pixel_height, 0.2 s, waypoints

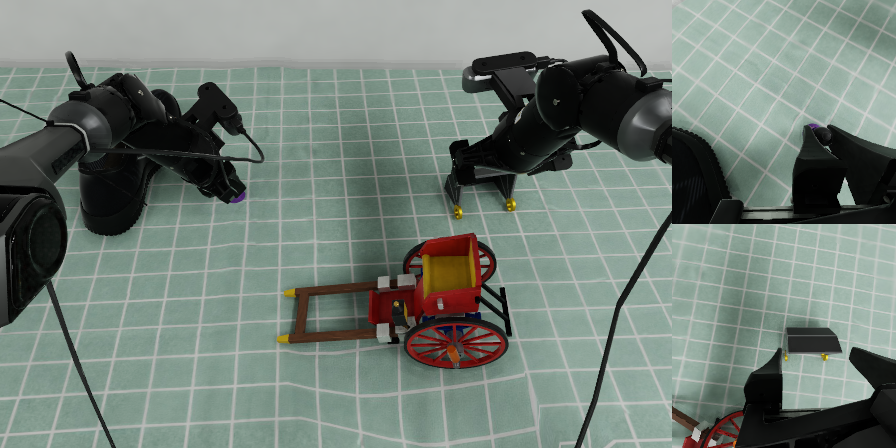R 212 497 500, -8 90 42, 98 -1 19, 96. L -146 549 523, 40 87 30, 60 0 -80, 20. Camera 577, 0 77 63, 100 -1 0

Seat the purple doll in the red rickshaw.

R494170080500500500501 L232178040499500500480
